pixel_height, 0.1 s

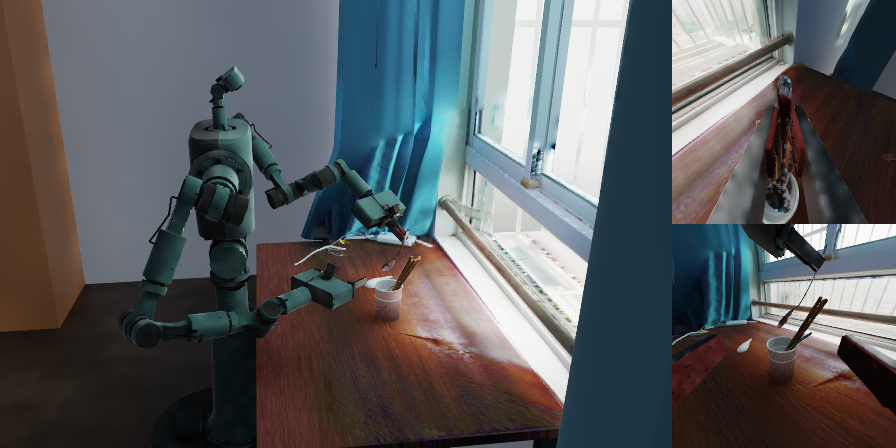R 36 697 1500, 70 1 72, 72 0 -70, 86. L 185 609 1573, 60 55 -58, -69 0 -72, 8. Camera 889, 0 34 94, 100 0 0

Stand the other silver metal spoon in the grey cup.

R349276192 L400240267496500496492
